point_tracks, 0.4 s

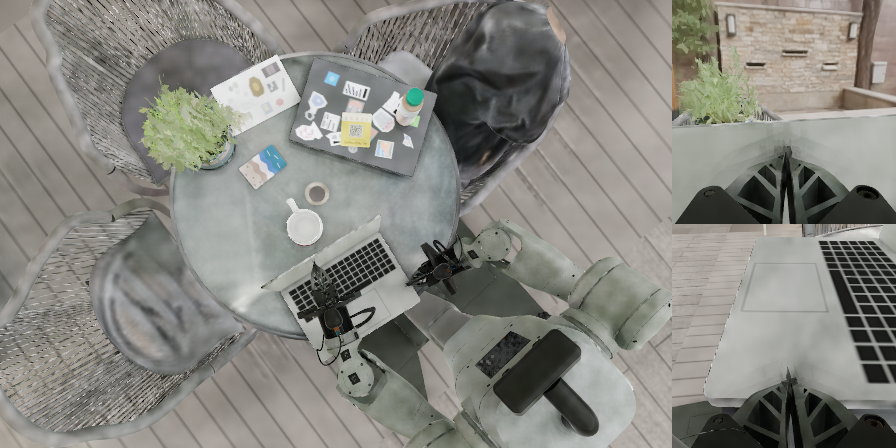R 196 161 1197, -72 48 49, -53 -85 4, 0. L -50 92 1007, -36 -93 11, 93 -36 3, 0. Camera 1230, 0 -6 -100
0: (446.9, 264.5, 1.137)
1: (411.0, 287.1, 1.196)
2: (407.0, 280.7, 1.197)
10: (333.0, 315.1, 0.993)
11: (318.0, 263.1, 1.007)
12: (309.7, 266.3, 1.007)

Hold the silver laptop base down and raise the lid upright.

0: (447.1, 264.4, 1.141)
1: (411.5, 286.8, 1.201)
2: (407.5, 280.4, 1.202)
10: (328.9, 307.1, 0.998)
11: (314.1, 255.5, 1.013)
12: (305.9, 258.7, 1.013)
